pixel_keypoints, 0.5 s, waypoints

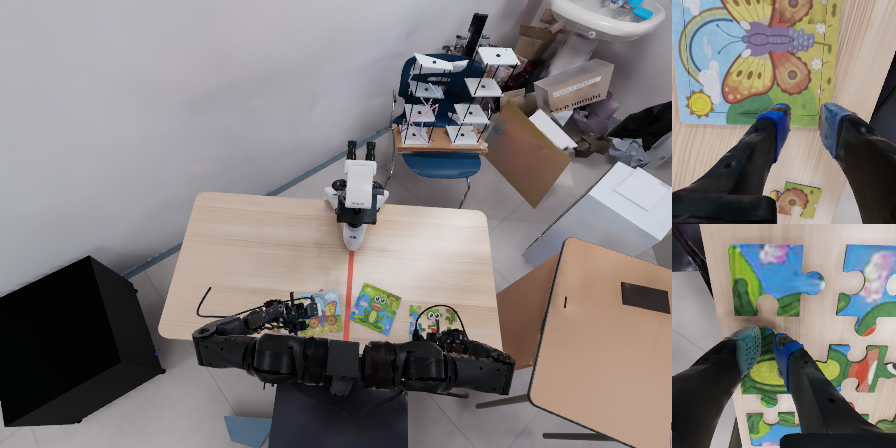R 307 425 1249, -21 42 88, 10 -89 45, 12. L -99 327 1232, 40 36 84, 16 87 -46, 19. Camera 1319, 1 -46 -89

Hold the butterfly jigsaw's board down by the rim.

R606676489590694487590673493 L457636502475656502473633505
